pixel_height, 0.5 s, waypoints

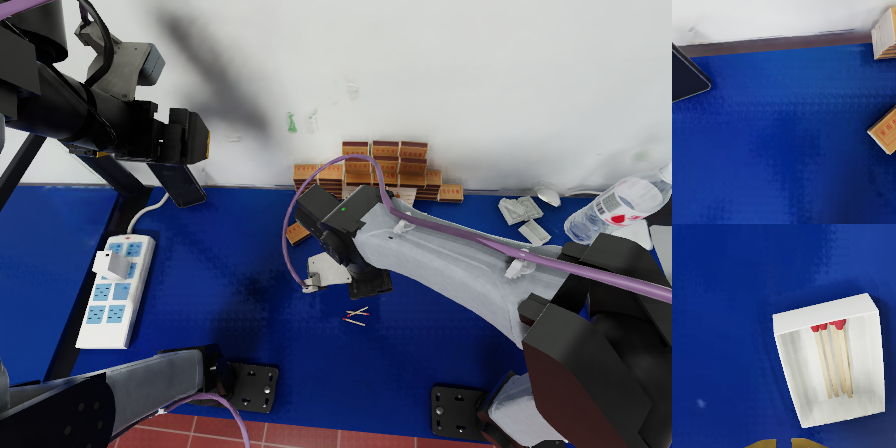R 30 574 181, 12 99 8, -14 -6 99, 0. L -246 325 286, 7 88 46, 99 0 -13, 93. Camera 628, -5 89 45, 100 5 0

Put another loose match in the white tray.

R355315053499548529500 L161143303500500500501
